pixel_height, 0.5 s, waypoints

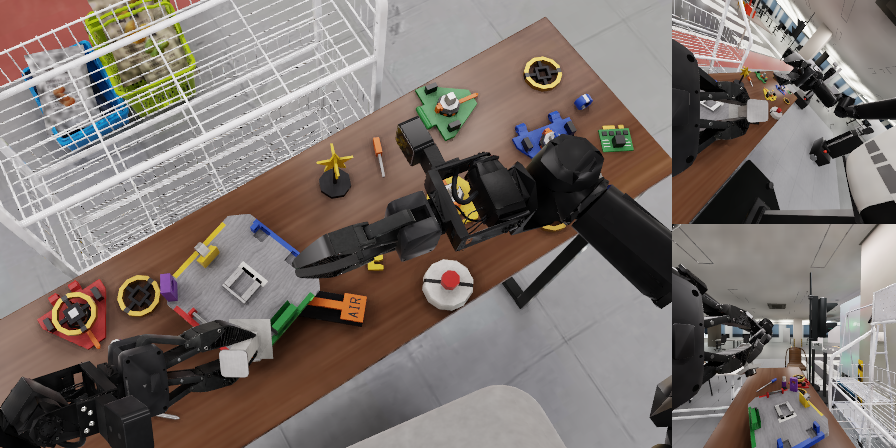R -39 784 245, -93 1 -36, 1 100 1, 35. L -111 862 167, 81 46 36, 5 55 -83, 20. Camera 1089, 0 93 36, 100 0 0

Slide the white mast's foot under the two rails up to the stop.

R303266307500500500499 L258297268566504500483
